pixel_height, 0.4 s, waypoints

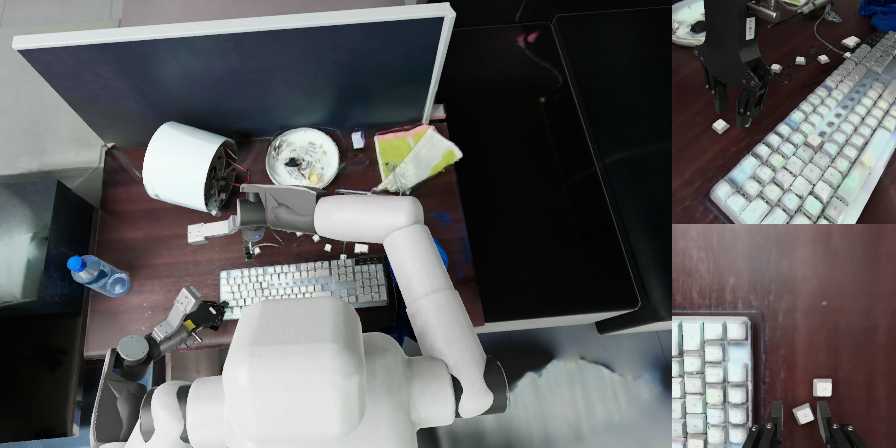R -250 1141 358, -23 97 -2, -9 0 100, 28. L -303 1155 215, 53 65 54, 71 0 -70, 0. Camera 1188, -2 94 35, 100 2 0

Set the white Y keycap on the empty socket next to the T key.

R245244044500501506501
